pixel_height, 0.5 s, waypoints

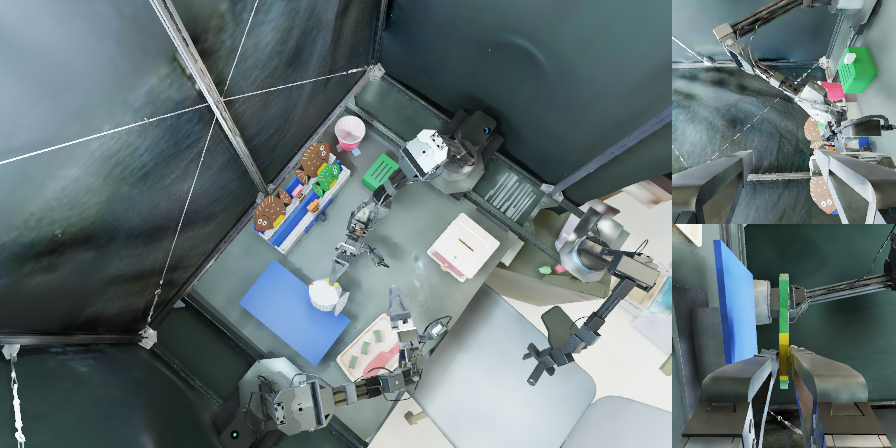R -22 1364 136, -38 -1 -92, -3 -100 2, 7. L 145 1237 105, -12 3 99, -2 100 -3, 55. Camera 1511, -1 97 22, 100 1 0

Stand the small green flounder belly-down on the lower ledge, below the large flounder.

R349263191500477500493 L395289289502501497501
